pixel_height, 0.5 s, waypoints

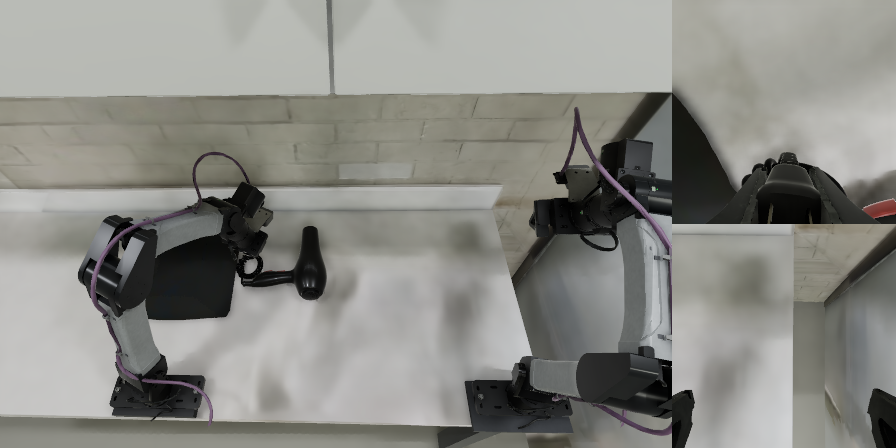R 425 639 439, 1 89 46, 100 -1 0, 90. L -246 892 542, 5 97 25, 91 6 -41, 21. Camera 952, -2 82 57, 100 2 0

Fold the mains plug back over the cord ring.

R558222313 L253247062548498480479
